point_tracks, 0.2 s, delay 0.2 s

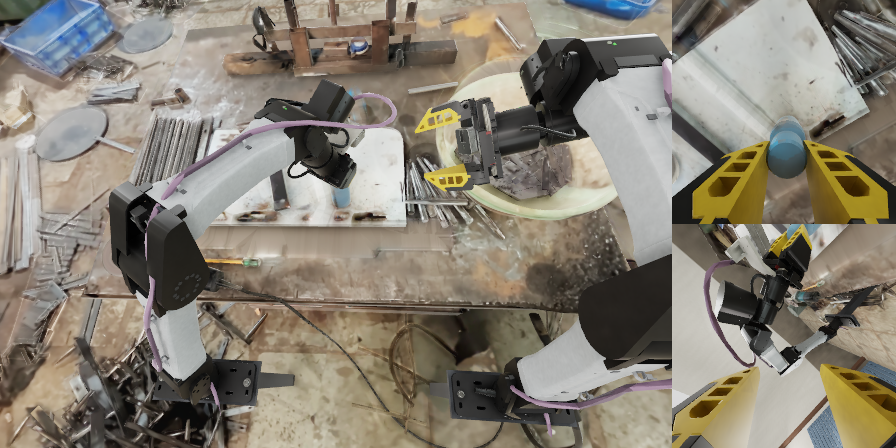R 133 -103 453, -92 16 37, 28 91 30, 62. L 3 -110 686, 27 11 96, 83 48 -29, 31. Camera 700, -9 -44 -89
0: (522.6, 129.5, 0.409)
1: (422.5, 123.5, 0.441)
2: (433.6, 179.5, 0.466)
10: (319.9, 155.5, 0.571)
11: (347.4, 178.4, 0.678)
12: (328.0, 168.3, 0.693)

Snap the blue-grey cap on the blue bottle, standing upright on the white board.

0: (522.6, 129.6, 0.409)
1: (422.5, 123.8, 0.441)
2: (433.5, 179.3, 0.466)
10: (319.7, 156.7, 0.573)
11: (341.1, 176.4, 0.685)
12: (333.5, 172.4, 0.690)
